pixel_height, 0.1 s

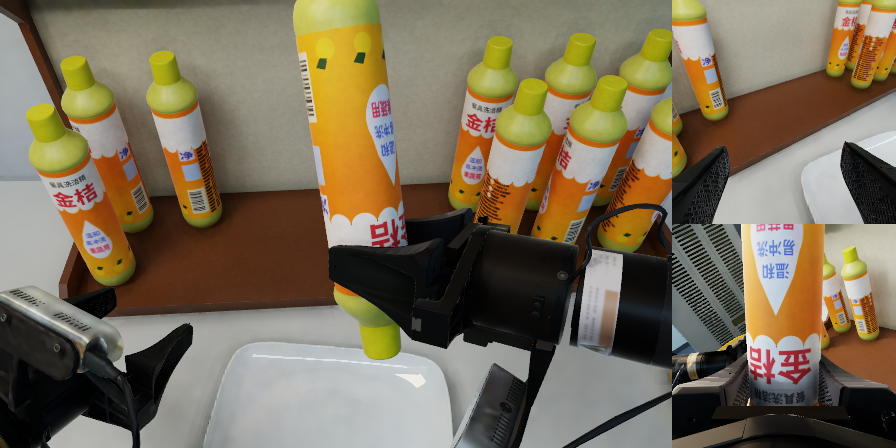R 16 281 241, -89 18 42, 46 41 79, 46. L -169 390 263, 45 31 84, 88 0 -47, 76. Camera 550, -1 72 69, 100 1 0

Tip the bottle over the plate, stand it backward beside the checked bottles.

R356228282477505518455 L140321159500500500501
